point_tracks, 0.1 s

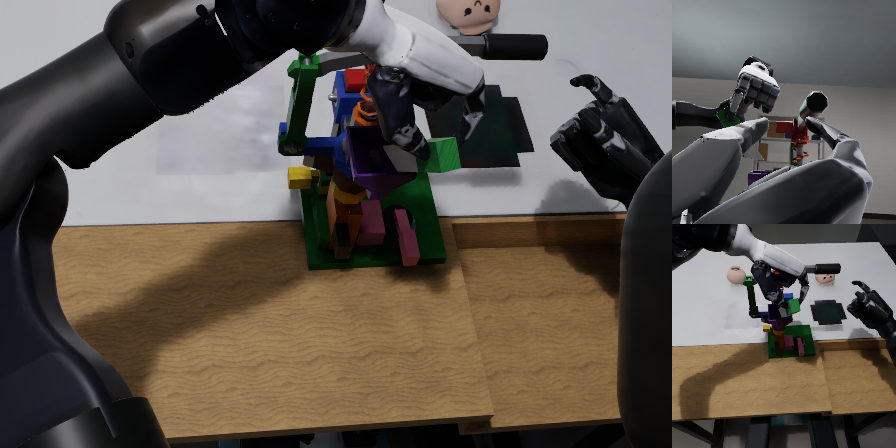R 240 -121 758, -70 -30 -65, -7 -87 48, 30, tips -4 95 168, -4 143 186, -16 93 120, -33 96 122, -55 97 120. L 85 -61 654, 2 79 61, 91 -27 32, 17, tips 0 114 157, 0 156 167, 8 104 106, 27 105 107, 46 109 110. Camera 849, 13 -54 -83
0: (638.2, 145.2, 0.836)
1: (589.2, 120.5, 0.746)
2: (577.6, 79.4, 0.770)
3: (-0.004, 0.095, 0.168)
4: (-0.004, 0.143, 0.186)
5: (-0.016, 0.093, 0.120)
6: (-0.033, 0.096, 0.122)
7: (-0.055, 0.097, 0.120)
10: (448.6, 14.8, 0.580)
11: (457.3, 146.3, 0.660)
12: (418.7, 156.9, 0.648)
13: (0.000, 0.114, 0.157)
14: (0.000, 0.156, 0.167)
15: (0.008, 0.104, 0.106)
16: (0.027, 0.105, 0.107)
17: (0.046, 0.109, 0.110)

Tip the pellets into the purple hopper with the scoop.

0: (638.3, 145.2, 0.836)
1: (589.7, 122.6, 0.745)
2: (577.1, 77.2, 0.771)
4: (-0.004, 0.142, 0.185)
10: (430.9, 19.6, 0.553)
11: (419.9, 144.3, 0.644)
12: (399.3, 151.0, 0.637)
14: (0.000, 0.155, 0.167)
